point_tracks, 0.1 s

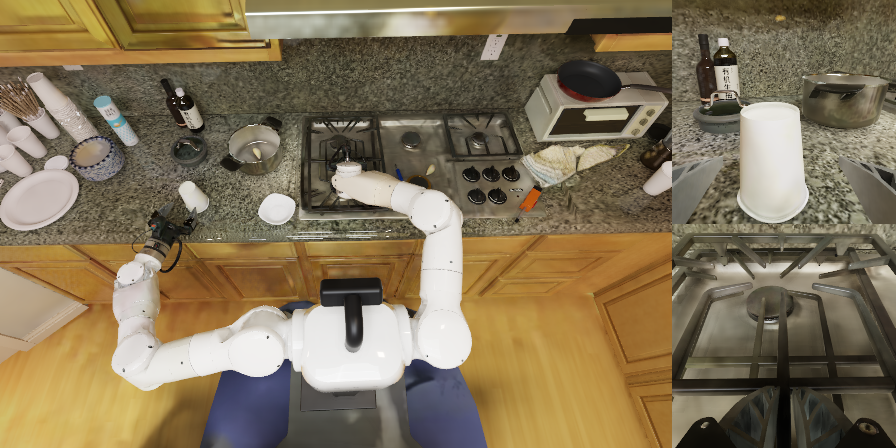R 37 -231 1326, -1 -36 93, 100 -3 -1, 9. L -531 -55 1209, 23 -77 59, 97 20 -12, 84. Camera 1092, -2 -49 -87
0: (346.8, 170.3, 1.214)
1: (342.0, 163.6, 1.326)
2: (349.5, 163.3, 1.325)
10: (165.1, 235.4, 1.138)
11: (197.0, 210.9, 1.202)
12: (169.5, 205.2, 1.215)

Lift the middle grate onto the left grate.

0: (348.5, 164.7, 1.207)
1: (345.0, 156.7, 1.317)
2: (350.3, 156.6, 1.316)
10: (165.1, 235.4, 1.138)
11: (197.1, 211.0, 1.203)
12: (169.4, 205.2, 1.215)
